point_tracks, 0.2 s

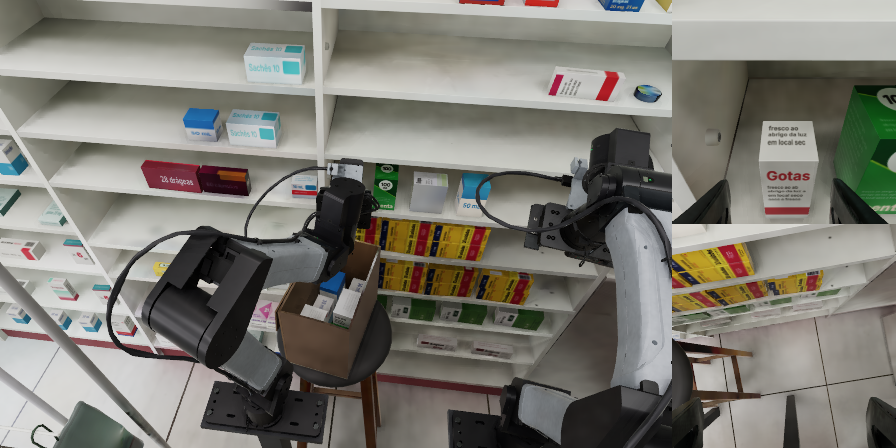R 353 32 697, 10 25 96, 96 23 -16, 80. L 24 -67 879, 12 -53 84, 99 7 -9, 49. Camera 886, 0 -68 -73
0: (591.4, 225.5, 0.582)
1: (524.5, 236.7, 0.706)
2: (589.7, 251.8, 0.689)
10: (341.6, 221.8, 0.778)
11: (365.1, 191.9, 0.876)
12: (330.9, 189.5, 0.883)

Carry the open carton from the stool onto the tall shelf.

0: (568.7, 235.6, 0.591)
1: (511.4, 241.3, 0.716)
2: (570.1, 257.9, 0.698)
10: (334.9, 233.7, 0.761)
11: (360.5, 209.9, 0.866)
12: (326.0, 206.3, 0.873)
